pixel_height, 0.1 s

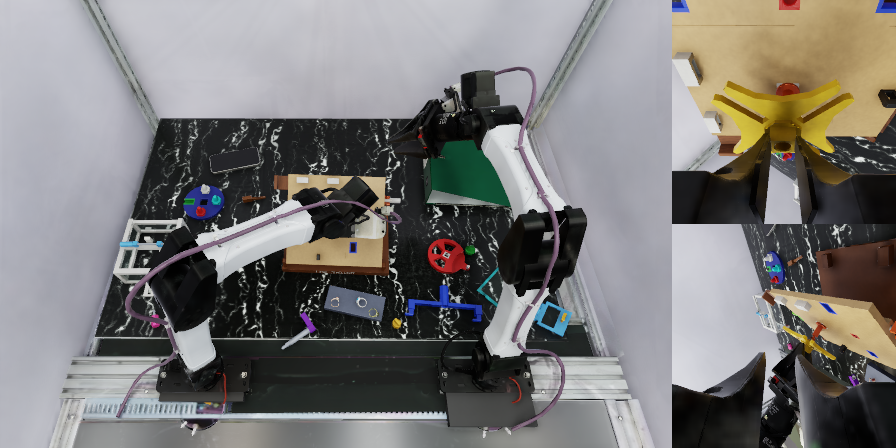R 128 689 614, -72 56 41, 50 83 -25, 24. L -42 805 499, 3 82 58, -3 58 -81, 20. Camera 968, -1 86 51, 100 1 0

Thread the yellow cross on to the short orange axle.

R397143280500500500499 L321218155499502501480
